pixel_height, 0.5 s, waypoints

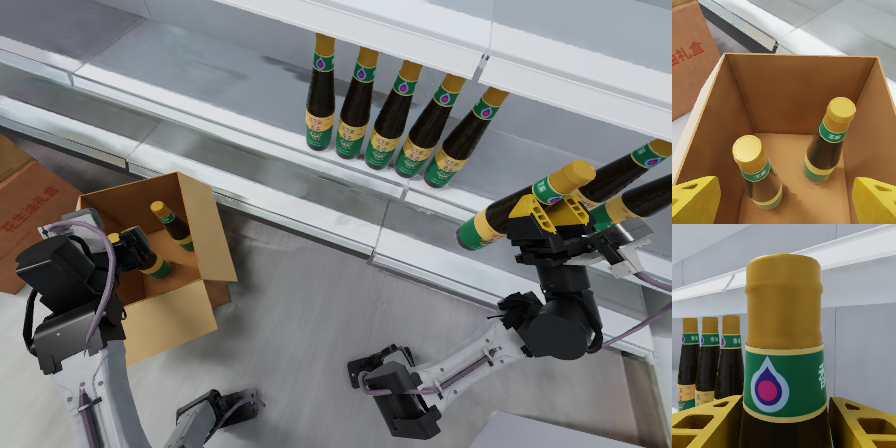R 344 303 216, -28 -39 88, 95 0 30, 41. L -403 549 224, -39 50 77, 89 0 46, 65. Camera 905, 10 88 46, 99 -11 0

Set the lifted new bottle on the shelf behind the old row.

R567194626510504502459 L111250310490490495501
